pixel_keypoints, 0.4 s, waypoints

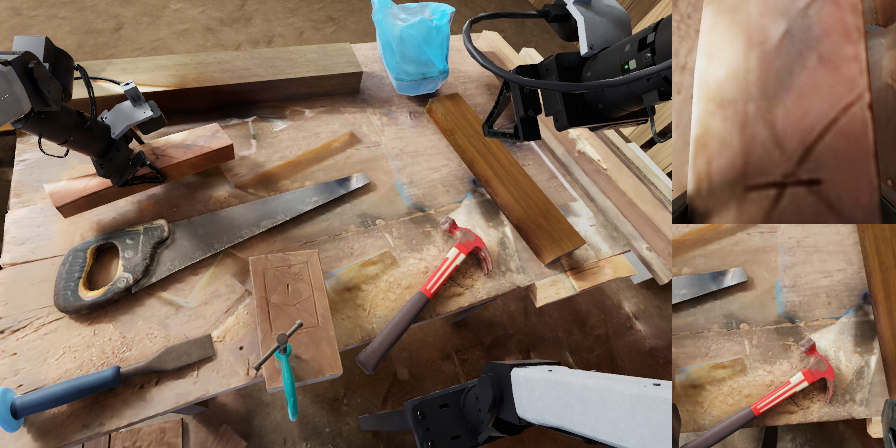R 218 -116 391, -23 6 97, 95 -17 24, 98. L -330 -108 619, 37 21 90, 57 71 -40, 70. Camera 567, 13 -50 -85

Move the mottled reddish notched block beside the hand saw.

R810267500 L290334486359392504349366475
